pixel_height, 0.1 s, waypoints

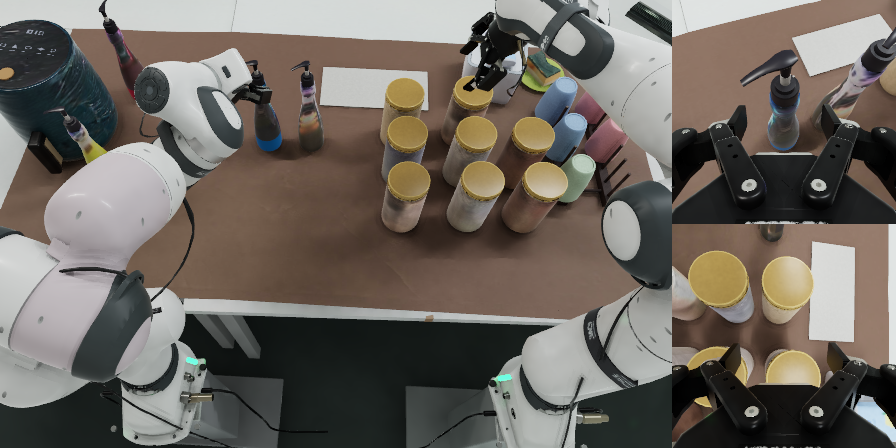R 275 816 765, -41 90 12, 1 -13 99, 88. L -180 840 743, 29 71 65, 92 -1 -39, 72. Camera 1077, 0 90 44, 100 0 0

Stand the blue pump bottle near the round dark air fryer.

R465072261500500499500 L257082228502502501501
